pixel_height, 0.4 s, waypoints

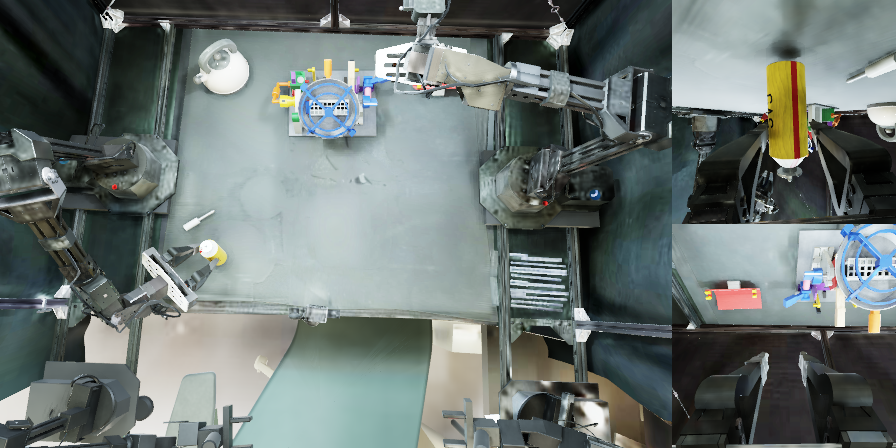R 142 726 438, -1 85 53, -100 -1 0, 28. L -282 936 107, 60 57 56, -72 7 69, 39. Camera 1016, 0 98 18, 100 0 0

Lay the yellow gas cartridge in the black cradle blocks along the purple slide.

R410066290500500500499 L227241087477446507461
